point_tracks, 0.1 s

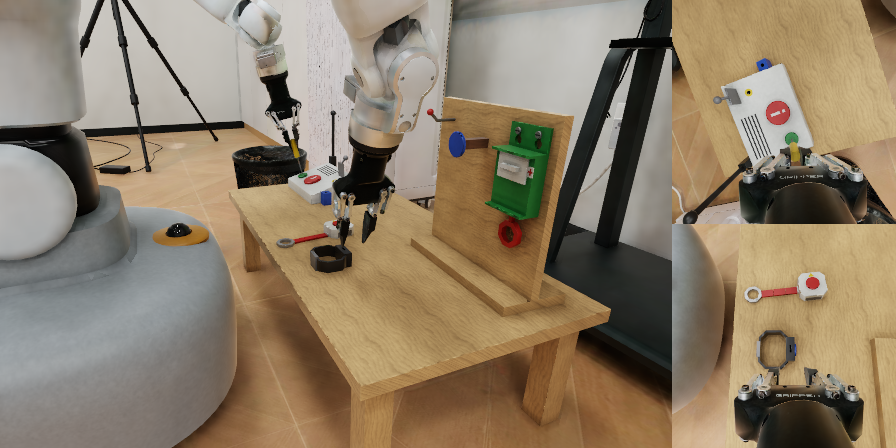R 28 24 708, -13 76 63, 93 -13 35, 34. L -107 -198 1132, 23 88 42, -97 25 2, 13. Camera 559, 0 -93 -36
0: (366.1, 177.2, 0.632)
1: (337.7, 241.0, 0.699)
2: (368.2, 236.2, 0.718)
10: (281.6, 101.9, 1.082)
11: (288.6, 149.5, 1.133)
12: (300.9, 146.3, 1.132)

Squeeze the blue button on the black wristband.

0: (365.6, 175.1, 0.633)
1: (337.0, 238.6, 0.701)
2: (367.5, 233.7, 0.720)
10: (282.3, 103.9, 1.085)
11: (291.8, 150.7, 1.136)
12: (299.2, 148.7, 1.135)
